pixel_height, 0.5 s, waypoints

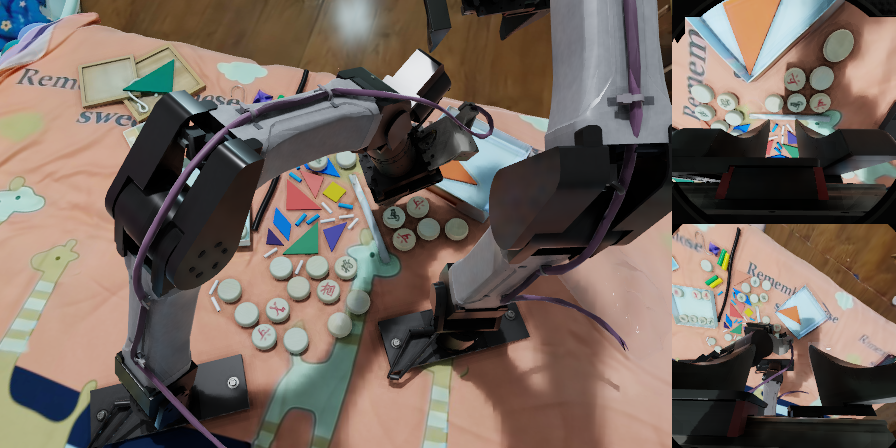R 156 397 449, -9 89 45, 98 -1 22, 87. L 83 647 381, 33 93 15, 28 6 -96, 40. Camera 716, 0 90 44, 100 0 0

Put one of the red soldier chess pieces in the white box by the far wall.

R468031319 L406218063499563503508
